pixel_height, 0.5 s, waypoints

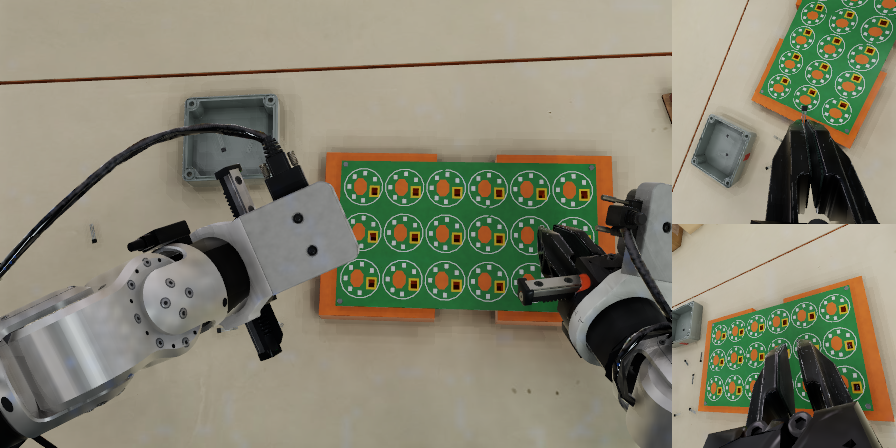R 104 608 152, -27 62 74, 96 24 14, 8. L -66 585 150, 46 78 42, 38 26 -89, 2. Camera 690, -8 96 26, 100 8 0

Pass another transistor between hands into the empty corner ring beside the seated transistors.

R458240115495473534501 L345232111503489481498
